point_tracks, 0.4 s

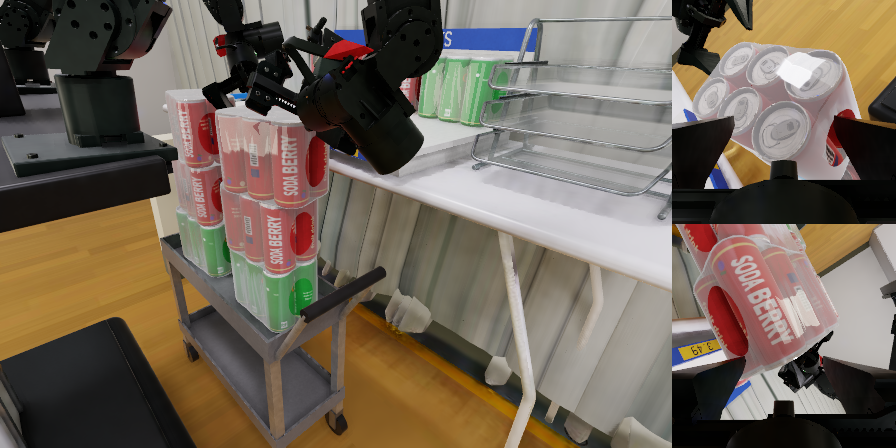R -62 -151 531, -44 -10 89, -84 -30 -45, 86. L -144 -208 639, 28 83 -48, -90 40 16, 86. Camera 205, 2 -89 -45
0: (328.9, 104.4, 0.424)
1: (324.6, 135.0, 0.555)
2: (259.7, 103.6, 0.507)
10: (242.8, 62.6, 0.697)
11: (227.7, 118.3, 0.648)
12: (279.9, 91.0, 0.630)

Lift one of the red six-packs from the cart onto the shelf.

0: (324.4, 112.8, 0.425)
1: (315.4, 137.4, 0.555)
2: (250.1, 108.7, 0.500)
10: (242.9, 71.5, 0.717)
11: (232.0, 117.3, 0.646)
12: (284.2, 88.2, 0.644)
